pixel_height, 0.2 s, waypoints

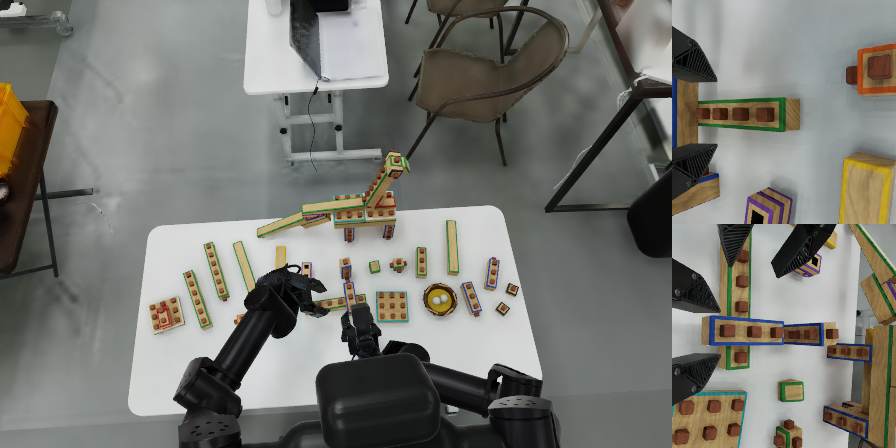R 38 1384 395, -11 72 69, 99 0 17, 38. L -54 1392 441, 49 87 8, -16 0 99, 57. Camera 1464, -1 89 45, 100 1 0

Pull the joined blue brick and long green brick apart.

R356317076499500499501 L324301071500500500501
